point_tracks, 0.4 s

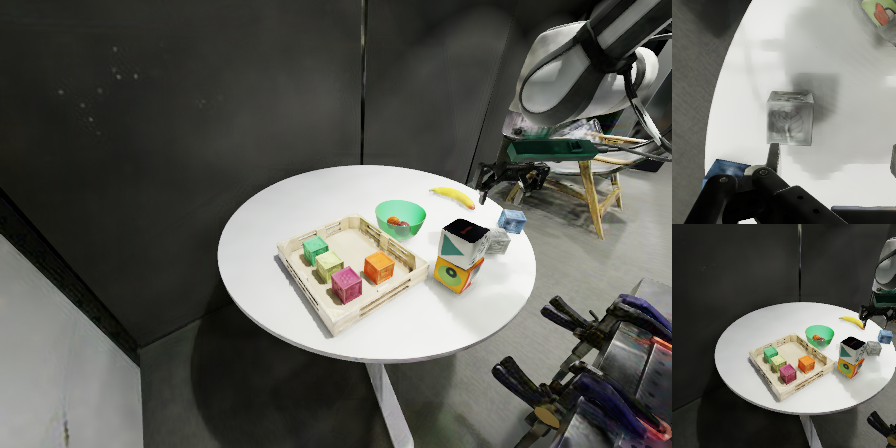R 412 -53 610, 6 82 58, -99 -3 15, 80. Camera 476, -4 -82 -57
0: (516.7, 156.7, 0.540)
1: (521.0, 203.5, 0.602)
2: (477.8, 202.7, 0.617)

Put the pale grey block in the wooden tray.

0: (522.3, 173.0, 0.570)
1: (525.2, 217.1, 0.630)
2: (483.4, 214.4, 0.647)
